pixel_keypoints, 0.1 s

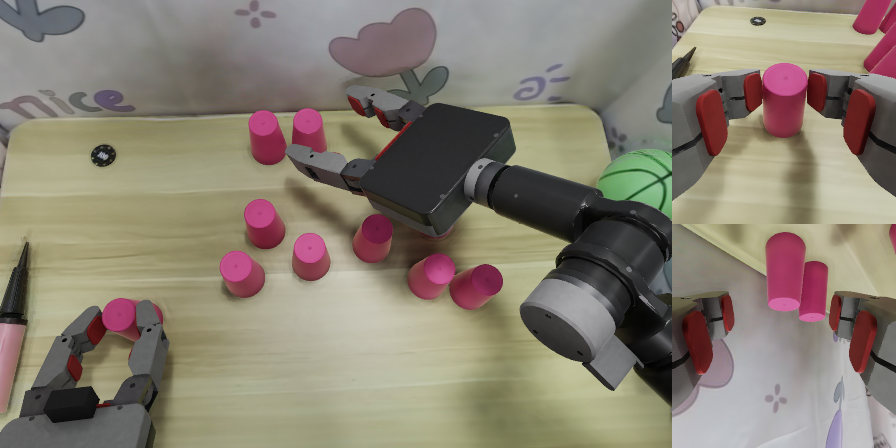R -13 -137 675, -61 -35 71, -68 70 -24, 106. L -280 120 621, -10 -59 80, 99 -9 6, 43. Camera 707, 3 -30 -95

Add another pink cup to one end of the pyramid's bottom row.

R555426454530346461465424463 L260749478312624481266630482
